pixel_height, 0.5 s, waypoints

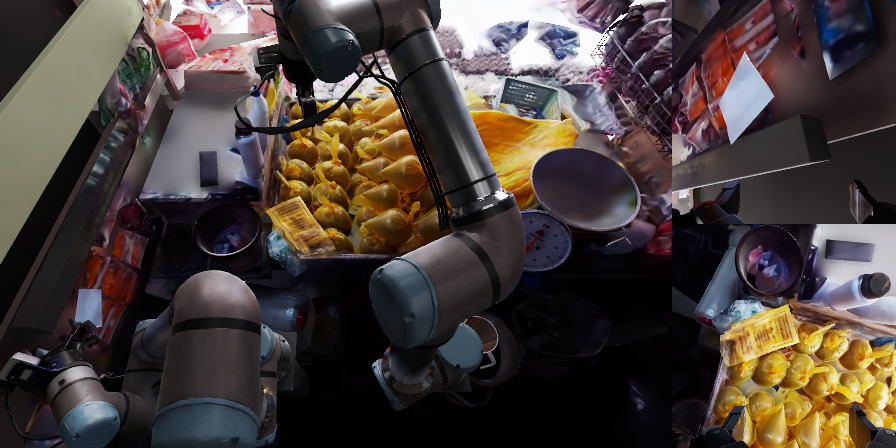R -83 509 619, -5 98 19, -22 -20 96, 82. L -659 743 173, -75 30 58, -65 -19 -74, 87. Camera 1177, -2 85 52, 100 3 0

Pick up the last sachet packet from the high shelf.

R306110667500500500501 L126242418489555483499
